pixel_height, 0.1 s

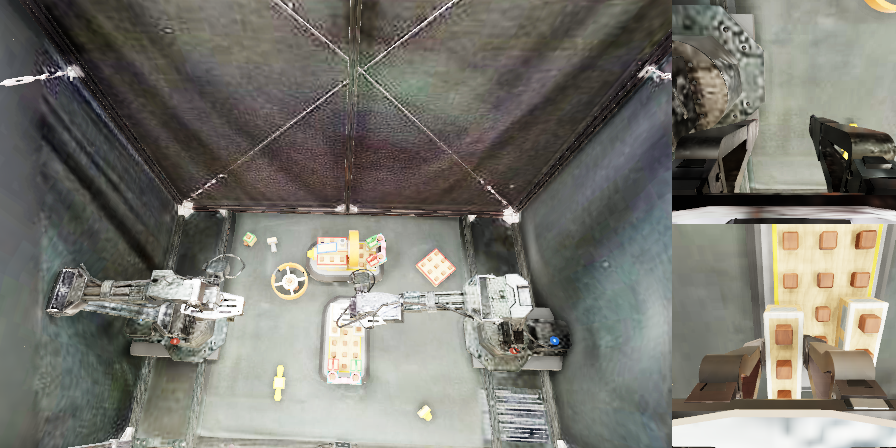R 64 1129 229, 1 100 -1, -100 1 6, 31. L -308 1029 226, 0 100 -1, 100 0 -3, 44. Camera 1228, 0 90 44, 100 0 0

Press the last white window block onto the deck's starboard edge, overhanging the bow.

R357324107501499503469 L223317200500500500501
